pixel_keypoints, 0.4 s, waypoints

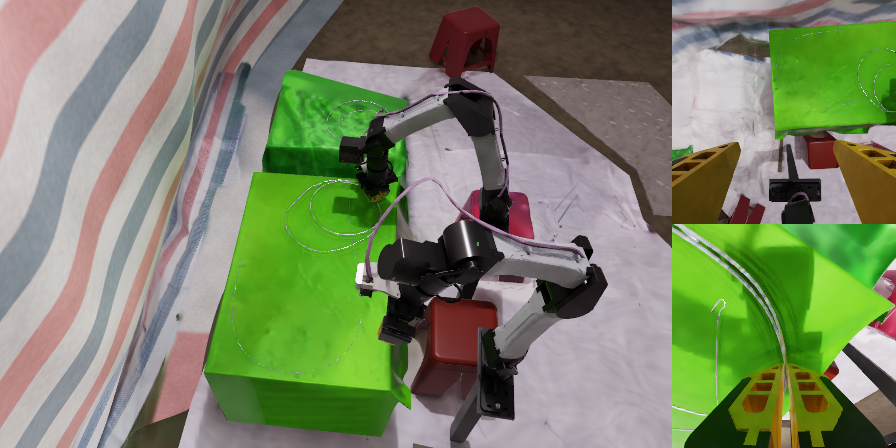R 115 -76 1533, 3 61 79, 93 -31 21, 4. L 94 157 998, -44 47 77, 15 -80 58, 94. Camera 1192, 0 -61 -80

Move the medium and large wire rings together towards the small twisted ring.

R543416510538460510542458509 L586589500
